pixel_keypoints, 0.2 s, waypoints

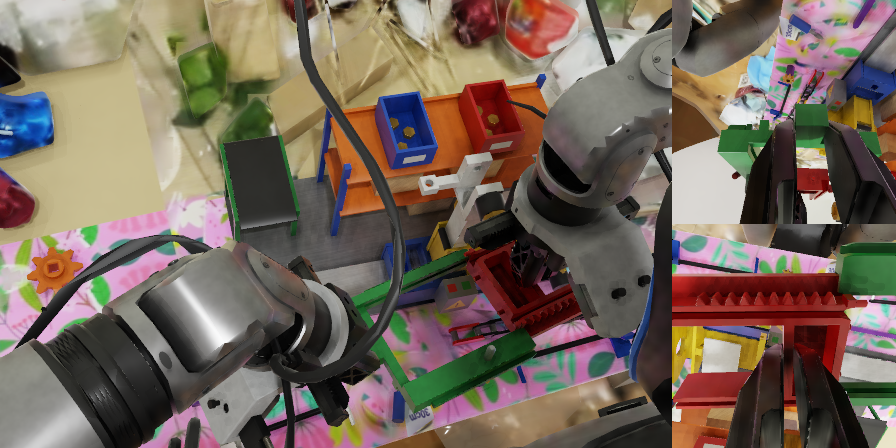R 146 39 589, -3 56 83, -89 37 -28, 5. L 18 95 559, 41 31 86, -46 -74 49, 16. Camera 715, 10 -45 -89

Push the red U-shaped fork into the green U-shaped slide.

R733434498698573496676587497 L446647500518680494531714507
